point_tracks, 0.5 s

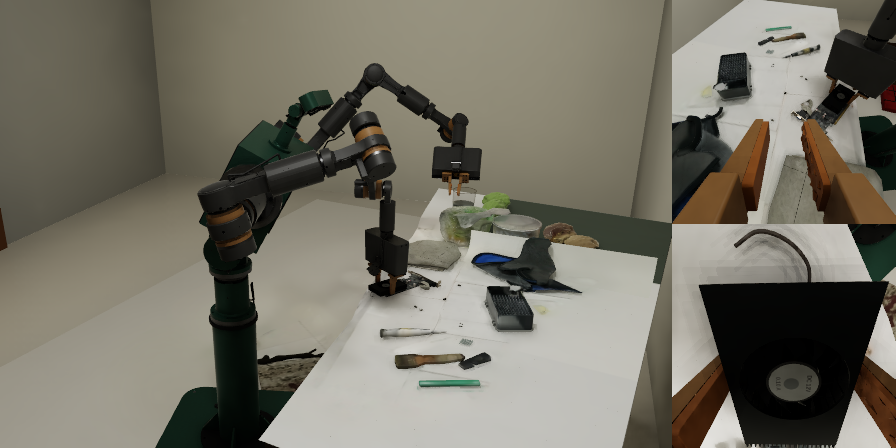R 137 171 1867, 0 94 35, -58 -29 77, 55. L 344 -96 1952, -17 82 -55, -98 -7 19, 17. Base. Head -14 62. Camera 820, 0 -94 -34
0: (386.4, 245.5, 1.825)
1: (393.8, 290.3, 1.838)
2: (376.8, 280.7, 1.896)
10: (457.1, 159.4, 2.018)
11: (448.0, 190.6, 1.956)
12: (460.8, 191.3, 1.948)
base: (0.000, 0.000, 0.000)
head: (-0.245, 1.081)

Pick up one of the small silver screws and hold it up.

0: (386.3, 243.8, 1.822)
1: (395.4, 289.6, 1.830)
2: (375.1, 278.6, 1.897)
10: (457.0, 159.4, 2.018)
11: (448.1, 190.6, 1.955)
12: (460.6, 191.3, 1.949)
head: (-0.243, 1.079)
